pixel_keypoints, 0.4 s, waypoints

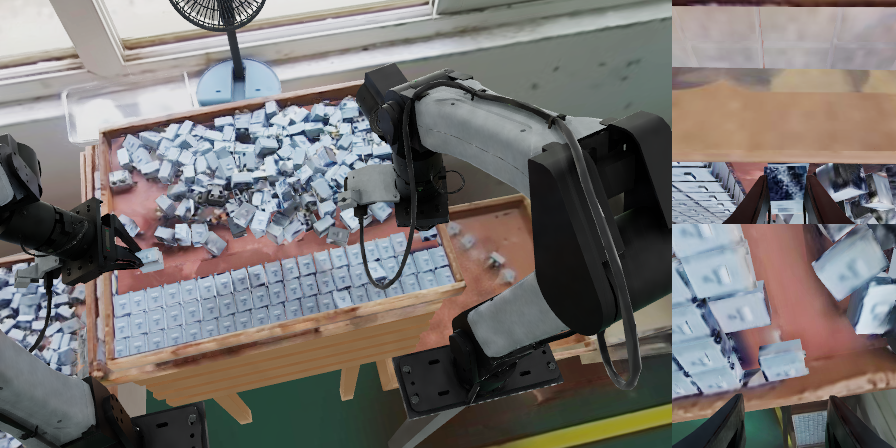R 121 -17 766, 17 40 90, -2 -91 41, 42. L -286 47 762, 45 31 83, -25 -85 46, 19. Camera 737, 1 -47 -88

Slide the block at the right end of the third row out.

R576428510594517503579458509 L223512500296538496299563504
